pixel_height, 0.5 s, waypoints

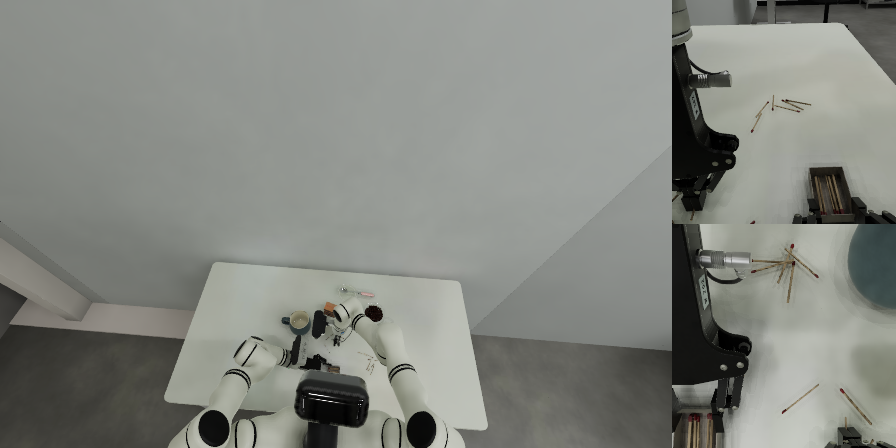R 36 1311 416, -7 100 2, 5 -2 100, 1. L 2 1303 295, 78 62 -6, -7 -1 -100, 31. Camera 1319, 2 79 62, 100 -3 0

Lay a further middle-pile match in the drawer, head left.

R336340042498546499499 L327370016501500501499
